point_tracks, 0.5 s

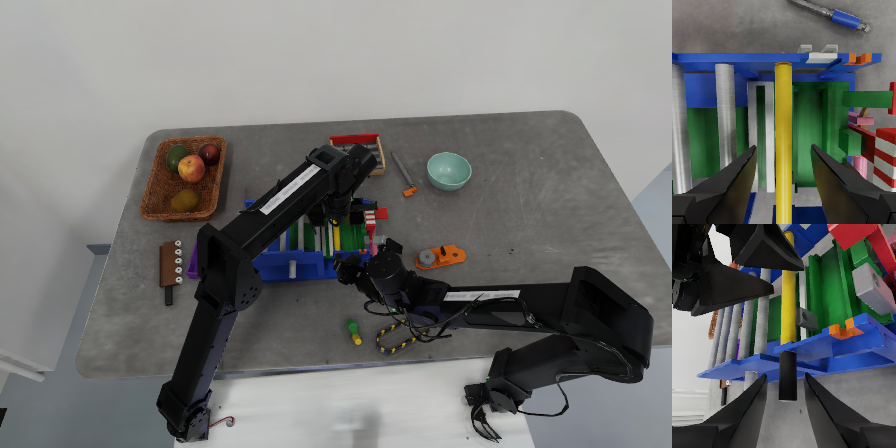R 12 88 836, -60 -26 76, 66 38 65, 28. L 0 -3 890, -1 35 94, 100 -5 3, 40. Camera 865, -1 -57 -82
0: (379.5, 286.8, 0.745)
1: (334.0, 261.7, 0.820)
2: (348.7, 268.6, 0.851)
10: (336.6, 201.5, 0.778)
11: (349.3, 222.2, 0.891)
12: (323.1, 223.4, 0.889)

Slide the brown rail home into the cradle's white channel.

0: (394.6, 295.9, 0.715)
1: (346.0, 269.3, 0.791)
2: (360.8, 276.2, 0.822)
10: (320.6, 190.1, 0.750)
11: (334.6, 210.5, 0.865)
12: (308.3, 217.0, 0.858)
